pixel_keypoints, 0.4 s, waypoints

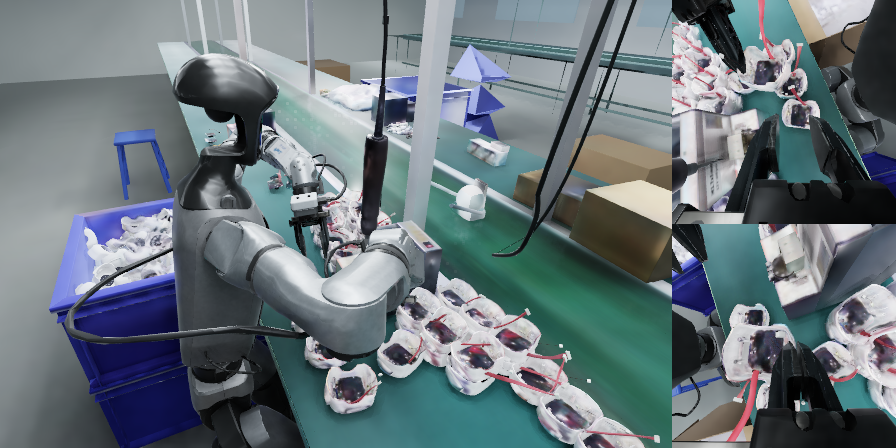R 63 132 691, -15 42 89, 99 13 11, 3. L -40 59 751, 17 97 -19, -98 18 0, 31. Camera 583, 0 -87 -50

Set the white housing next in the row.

R598734273558739311569738313 L460409619458492645481484669
